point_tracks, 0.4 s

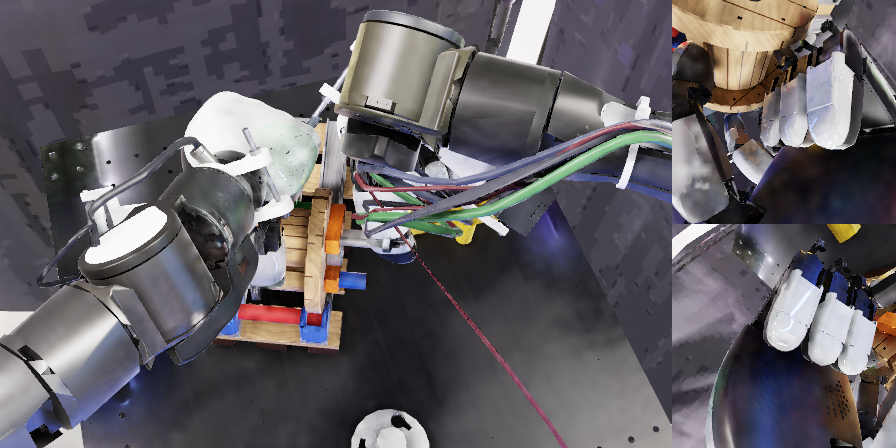R 50 16 665, -24 81 53, -9 53 -85, 10, tips 33 87 68, 33 51 73, 25 75 6, 39 75 -6, 52 74 -22. L -57 4 666, 25 48 84, 10 -88 47, 52, tips 22 -107 71, 21 -30 74, 23 -72 9, 39 -70 -3, 56 -67 -12. Camera 698, 0 -49 -87
0: (441.8, 115.9, 0.601)
1: (396.9, 233.5, 0.677)
2: (396.0, 253.4, 0.652)
3: (0.033, 0.087, 0.068)
4: (0.033, 0.051, 0.073)
5: (0.025, 0.075, 0.006)
6: (0.039, 0.075, -0.006)
7: (0.052, 0.074, -0.022)
10: (213.6, 148.3, 0.565)
11: (273.7, 191.0, 0.683)
12: (261.8, 267.4, 0.649)
13: (0.022, -0.107, 0.071)
14: (0.021, -0.030, 0.074)
15: (0.023, -0.072, 0.009)
16: (0.039, -0.070, -0.003)
17: (0.056, -0.067, -0.012)

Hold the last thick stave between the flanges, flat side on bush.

0: (443.8, 115.7, 0.601)
1: (399.3, 236.6, 0.673)
2: (398.6, 249.8, 0.657)
3: (0.033, 0.088, 0.068)
10: (201.6, 124.0, 0.537)
11: (268.2, 168.5, 0.657)
12: (255.3, 254.9, 0.620)
14: (0.021, -0.029, 0.074)
